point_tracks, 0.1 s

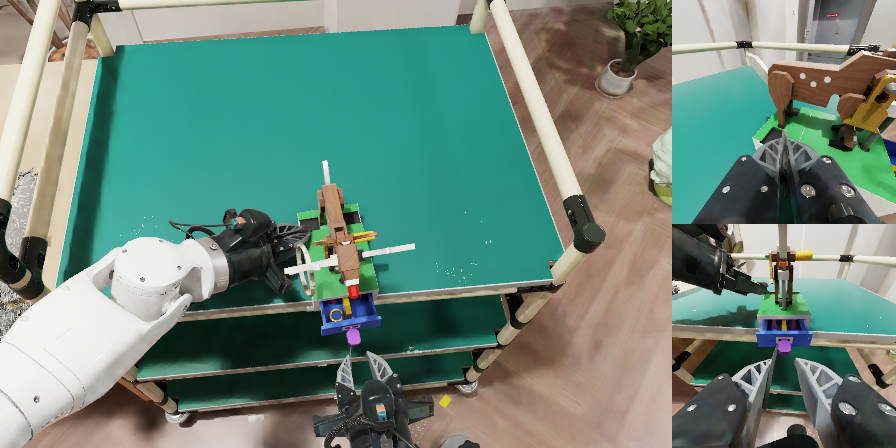R 30 182 719, -15 -51 85, 98 -15 9, 29. L -51 18 798, 71 -22 67, 60 69 -41, 0. Camera 746, 1 -51 -86
0: (377.8, 432.2, 0.617)
1: (340.4, 360.8, 0.717)
2: (375.9, 354.6, 0.721)
10: (235.6, 256.2, 0.718)
11: (305.7, 240.3, 0.794)
12: (298.1, 231.0, 0.803)

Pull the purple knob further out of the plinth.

0: (376.5, 428.0, 0.623)
1: (339.3, 357.5, 0.722)
2: (375.0, 351.3, 0.726)
10: (234.1, 256.4, 0.719)
11: (303.7, 240.4, 0.796)
12: (296.1, 231.2, 0.804)
